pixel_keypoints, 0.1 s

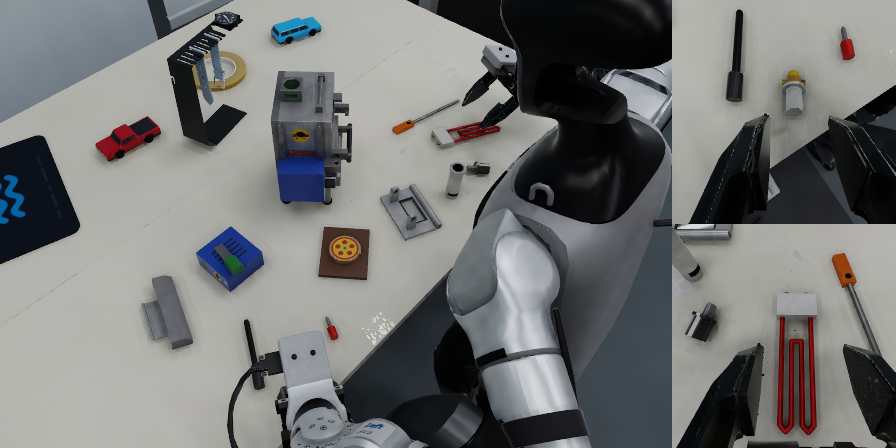R 245 -195 990, -69 62 37, -37 -74 56, 54. L -36 197 686, -16 -8 98, 97 -19 15, 38. Camera 711, 0 -61 -79

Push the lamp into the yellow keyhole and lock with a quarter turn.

R695259500651355498628312501 L482799537489732530448746531
